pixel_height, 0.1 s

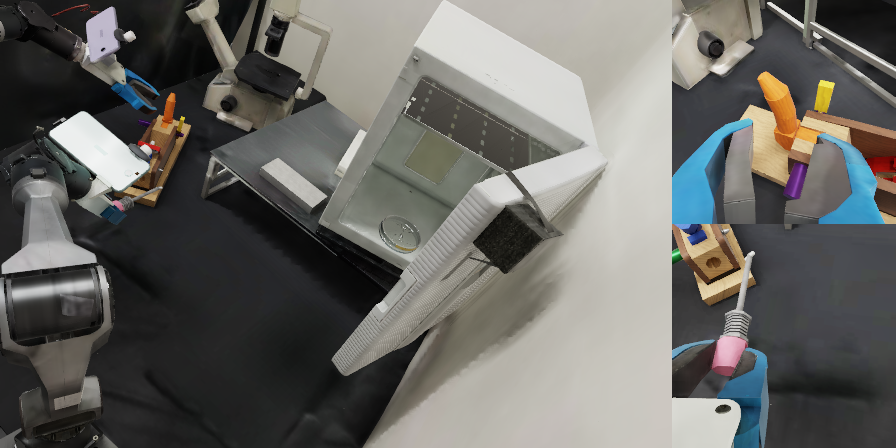R -187 738 658, 22 78 59, 88 10 -46, 26. L -214 737 1048, 80 50 33, 36 3 -93, 44. Camera 867, 26 66 71, 93 -37 0

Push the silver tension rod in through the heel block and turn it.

R115213117500488475482 L153103130500500500501
